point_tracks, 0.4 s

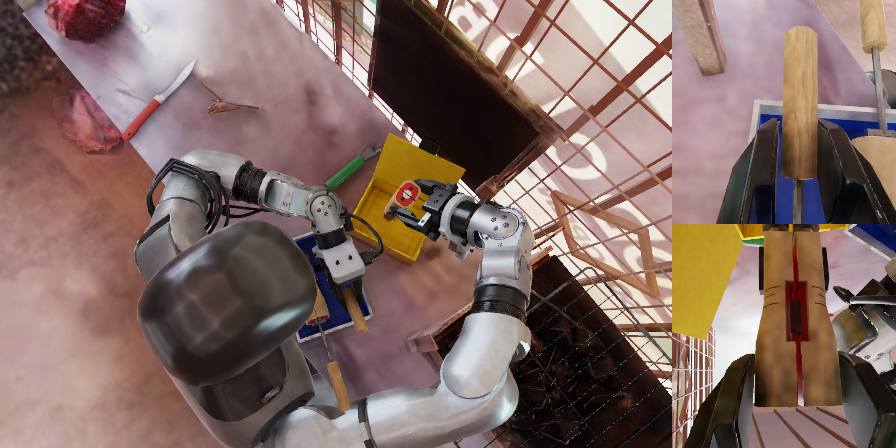R 102 -39 718, -61 -30 74, -62 76 -20, 42. L 24 128 800, 28 92 27, -94 32 -14, 18. Camera 867, 0 -25 -97
0: (470.8, 221.5, 0.630)
1: (417.1, 181.8, 0.725)
2: (392.3, 213.2, 0.712)
10: (330.2, 235.0, 0.767)
11: (340.0, 305.9, 0.797)
12: (361.5, 297.9, 0.802)

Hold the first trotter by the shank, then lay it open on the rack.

0: (471.6, 221.3, 0.630)
1: (409.8, 191.8, 0.720)
2: (401.8, 202.0, 0.716)
10: (329.8, 238.5, 0.781)
11: (344.0, 306.3, 0.812)
12: (355.2, 302.3, 0.815)
